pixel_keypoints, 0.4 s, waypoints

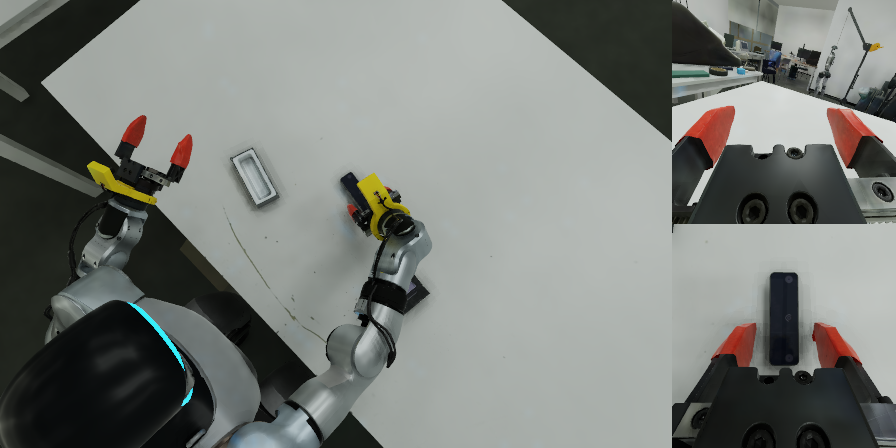R 51 -46 807, -36 -41 84, 82 -57 8, 52. L -271 -145 690, 40 -91 4, 88 38 -30, 87. Camera 811, 0 -18 -98

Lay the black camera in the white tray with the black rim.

R558502506511481505544445506 L296466499355379500303347500
